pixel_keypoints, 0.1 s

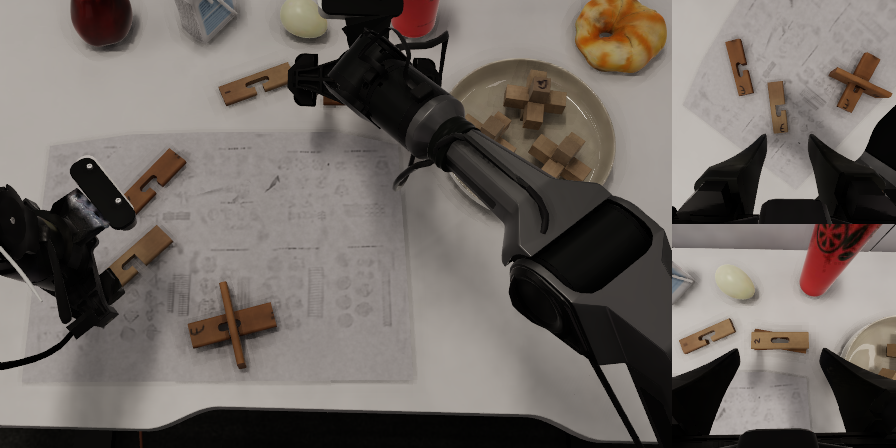R 31 -162 911, 1 -14 99, 100 5 0, 98. L -246 51 816, 14 23 96, 64 72 -27, 49. Camera 859, 1 -37 -93

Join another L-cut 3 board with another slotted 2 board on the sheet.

R530284500474286500580293500 L200542515282608513240534513
